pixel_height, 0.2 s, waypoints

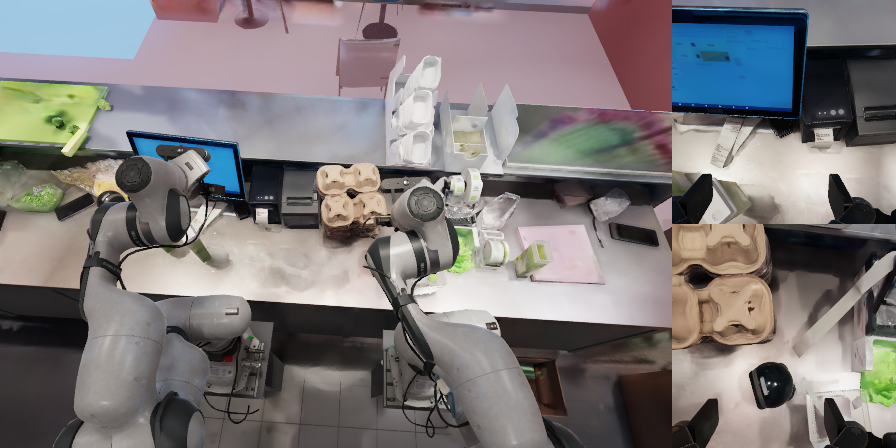R 192 883 478, 4 92 39, 100 -6 3, 82. L -363 843 555, 1 87 49, 100 3 -8, 89. Camera 1250, 1 88 47, 100 -2 0

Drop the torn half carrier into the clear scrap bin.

R369218356493496498499
